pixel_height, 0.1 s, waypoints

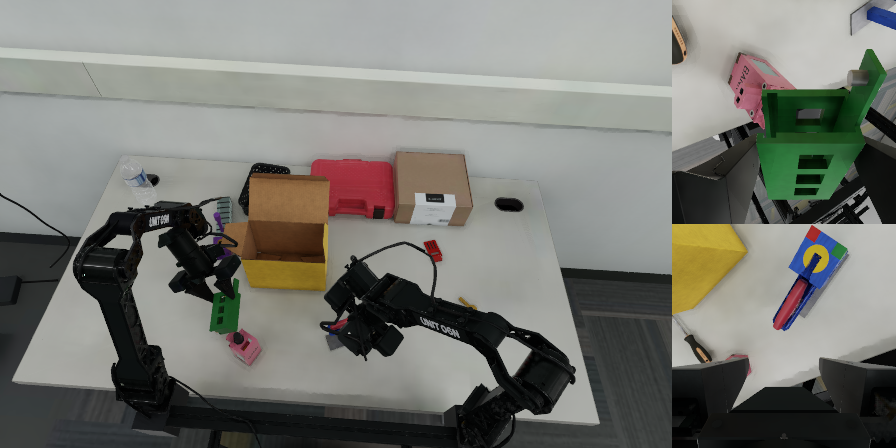R 55 905 325, -32 94 14, 73 34 -59, 62. L -256 929 395, 46 77 -44, 86 -52 -1, 52. Camera 1136, 2 84 55, 100 -2 0

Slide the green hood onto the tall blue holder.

R342319238516491499501 L240292218504512485459
